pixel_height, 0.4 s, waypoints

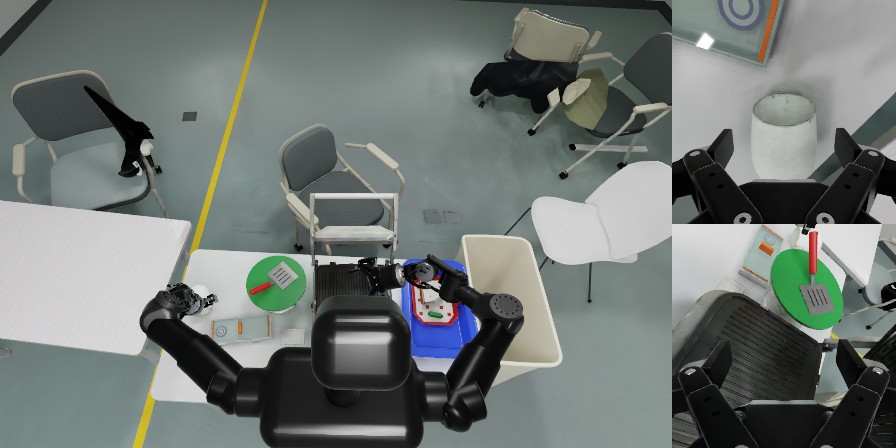R 87 1118 498, -80 60 7, -31 -50 81, 86. L -473 1331 494, -12 96 27, -90 0 -43, 87. Camera 1423, 2 84 55, 100 -2 0

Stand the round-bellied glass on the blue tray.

R352285312501497498501 L200308092500500500501
